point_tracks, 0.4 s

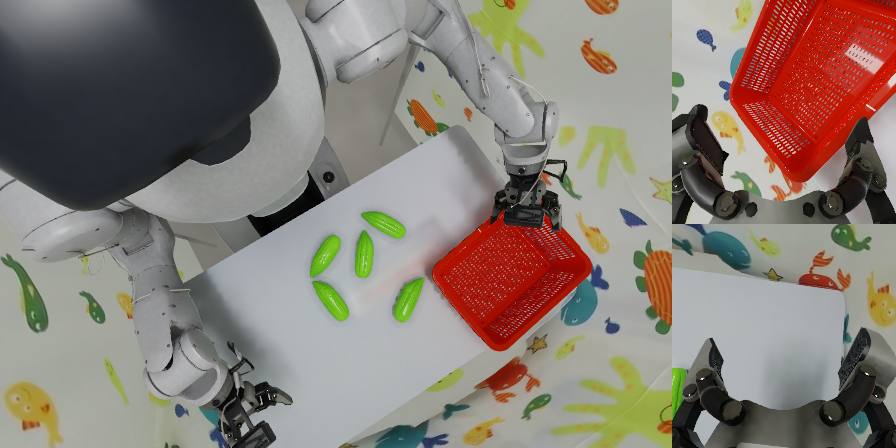R -139 412 691, 52 71 47, -76 64 -11, 121. L 435 7 776, 27 83 49, -80 -9 59, 121. Camera 958, 0 -16 -99
0: (229.4, 396.6, 0.635)
1: (295.0, 399.9, 0.699)
2: (241.5, 447.8, 0.684)
10: (524.1, 180.6, 0.717)
11: (491.1, 224.3, 0.817)
12: (560.1, 230.0, 0.734)

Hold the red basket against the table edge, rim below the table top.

10: (516.0, 173.3, 0.738)
11: (475.9, 206.3, 0.853)
12: (532.8, 229.8, 0.767)
